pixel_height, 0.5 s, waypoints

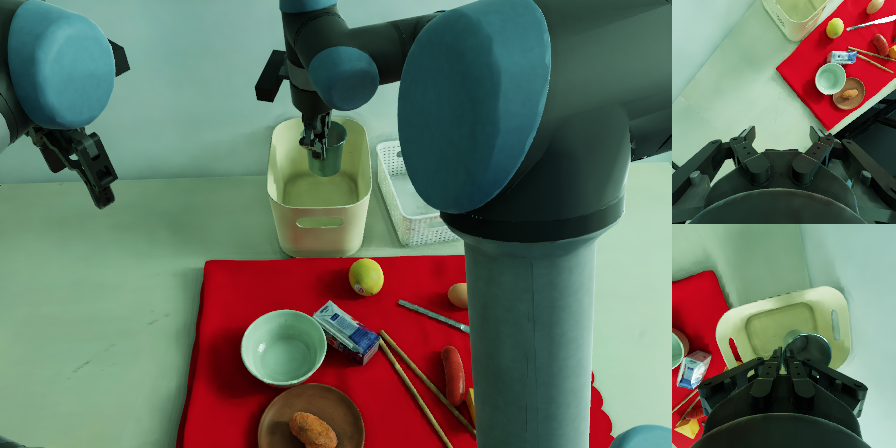R -28 605 749, 3 99 12, 24 -12 96, 5. L -296 440 483, -1 100 3, 77 3 -64, 85. Camera 788, 0 73 69, 100 0 0

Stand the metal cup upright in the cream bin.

R320170136500500500495
